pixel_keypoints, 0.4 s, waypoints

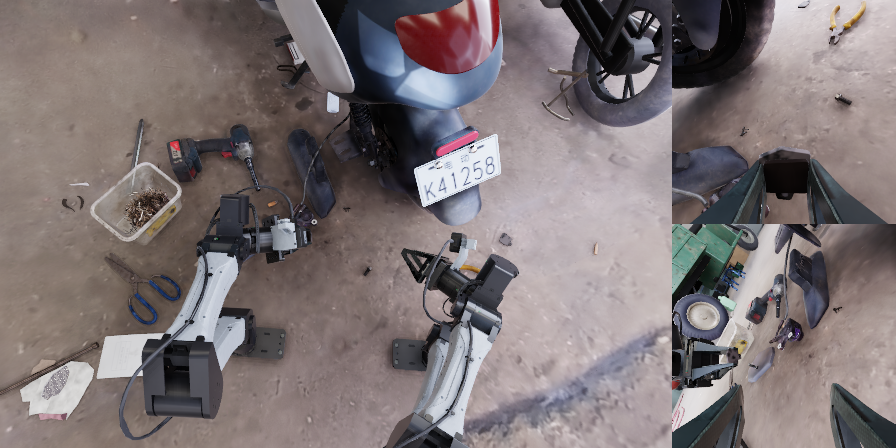R 172 69 847, -69 -52 50, 53 11 84, 56. L -73 30 878, 81 -5 58, 14 98 -12, 28. Camera 952, 2 -46 -89

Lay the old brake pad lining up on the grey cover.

R653582502606536566625559538 L391509496423536536423512541
